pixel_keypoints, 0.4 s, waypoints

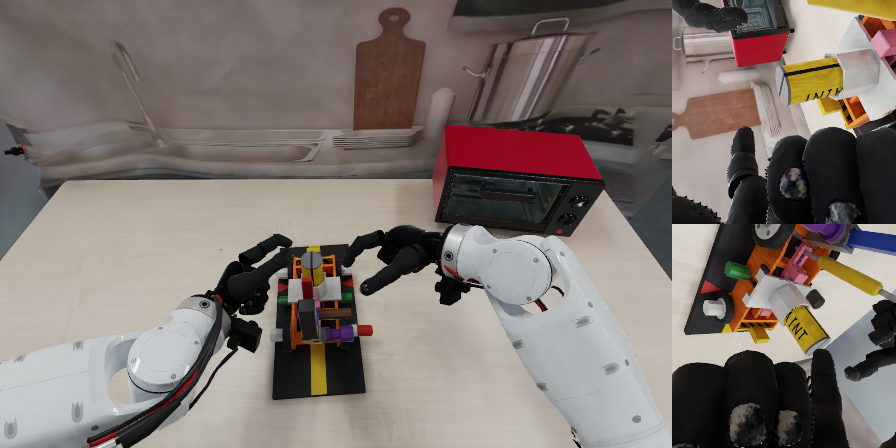R 46 90 592, -80 60 0, 31 41 -86, 58, tips -28 -115 198, -19 -198 197, -4 -127 90, 6 -125 86, 10 -127 69. L -74 61 590, 94 -34 8, -16 -21 96, 62, tips -49 119 192, -40 194 188, -11 134 94, -1 132 79, 10 126 67. Camera 699, -2 -68 -73

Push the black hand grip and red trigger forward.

R585516500518563503538603496t501499500i501501500m500500500l500500500 L375639446450580400447649407t500500500i500500500m500500500
